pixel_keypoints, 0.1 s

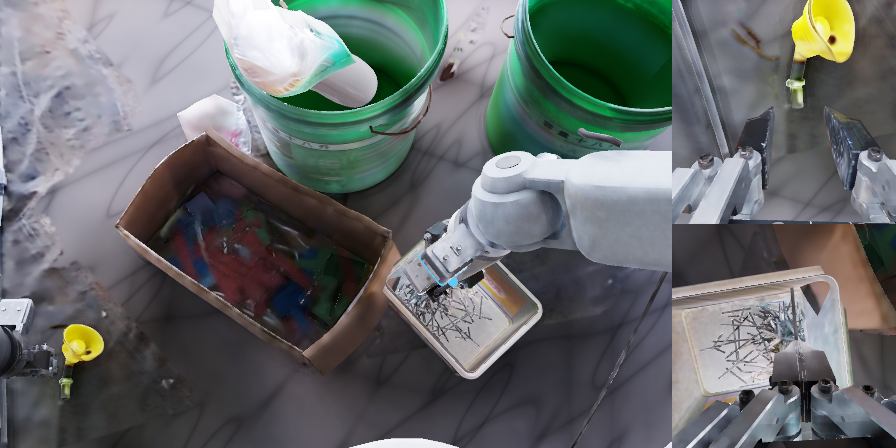R 133 73 1056, -20 32 93, -58 -80 16, 1. L -421 211 1073, 0 31 95, 100 -3 1, 33. Camera 1188, 0 -32 -95

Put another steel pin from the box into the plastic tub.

R629554527604595525597581524 L176701500227718500193719500
